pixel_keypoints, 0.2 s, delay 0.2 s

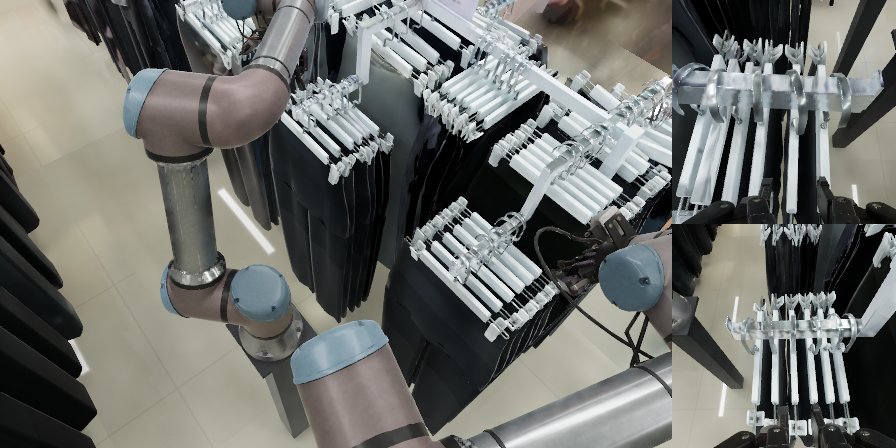R 400 84 909, -29 18 94, 78 -52 34, 21. L -107 -346 1324, 28 76 58, -76 55 -36, 38. Camera 2127, 0 -55 -84

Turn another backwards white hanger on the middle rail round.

R778560500717579501730562499 L445243510451316509469302508
